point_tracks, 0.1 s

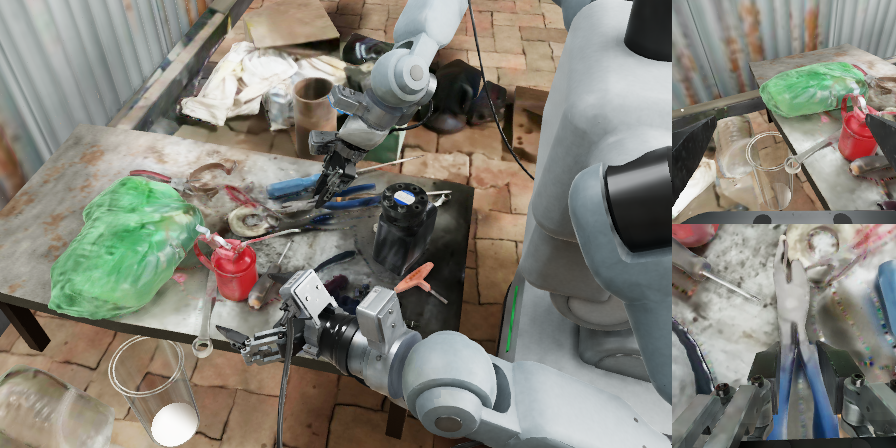R -36 -48 1131, -49 67 56, -19 -71 68, 27. L -121 100 751, -81 -21 55, 56 -57 60, 101. Camera 859, 0 -69 -72
0: (348.0, 154.4, 1.064)
1: (319.6, 207.6, 1.115)
2: (315.6, 191.4, 1.147)
10: (315.5, 328.9, 0.684)
11: (272.3, 271.3, 0.787)
12: (211.3, 332.1, 0.715)

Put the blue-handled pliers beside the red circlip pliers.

0: (330.8, 148.6, 1.074)
1: (301.9, 195.8, 1.136)
2: (300.8, 189.0, 1.150)
